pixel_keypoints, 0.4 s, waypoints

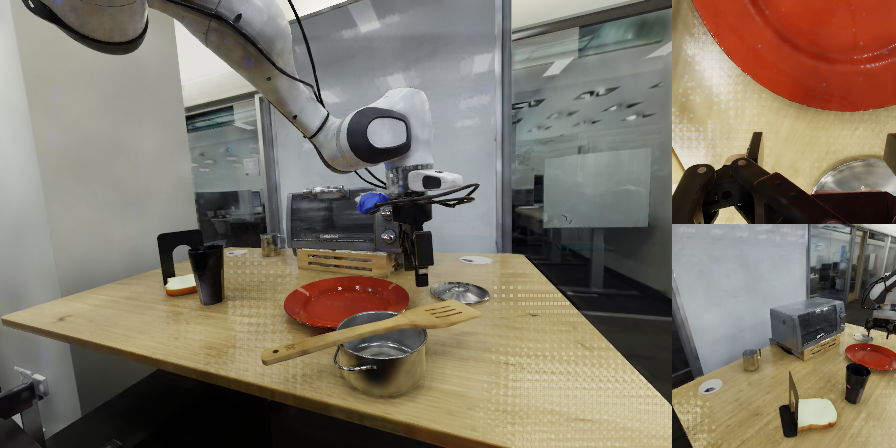R 155 107 543, 9 99 14, 1 -14 99, 88. Camera 250, -7 -99 -13

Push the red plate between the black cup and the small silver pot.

R579504539588605546574579528
